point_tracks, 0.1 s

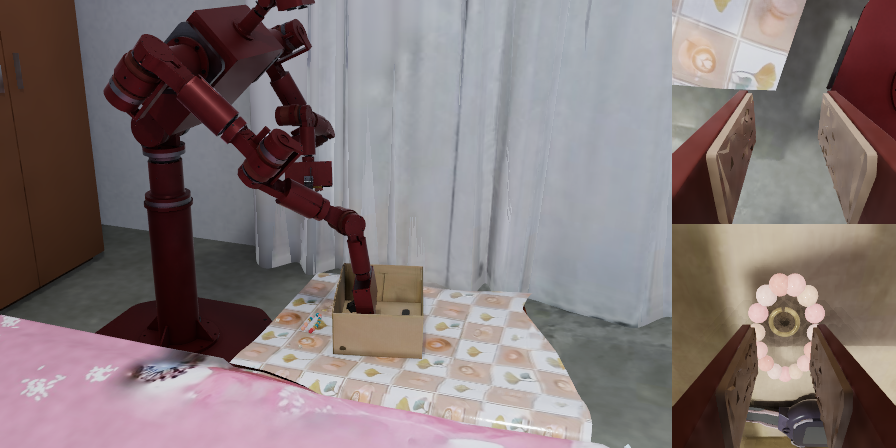R 93 265 1820, 18 93 33, 11 -35 93, 23. L -78 -48 2153, 4 100 9, -100 3 3, 27. Camera 905, 0 -94 -34
0: (364.6, 285.3, 1.780)
1: (371.7, 331.5, 1.800)
2: (372.7, 323.4, 1.840)
10: (308.7, 168.7, 2.142)
11: (302.6, 208.6, 2.153)
12: (318.0, 208.1, 2.152)

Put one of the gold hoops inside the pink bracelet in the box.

0: (364.6, 285.3, 1.780)
1: (371.6, 331.7, 1.798)
2: (372.7, 323.2, 1.841)
10: (308.7, 168.7, 2.142)
11: (302.7, 208.6, 2.153)
12: (317.8, 208.1, 2.152)
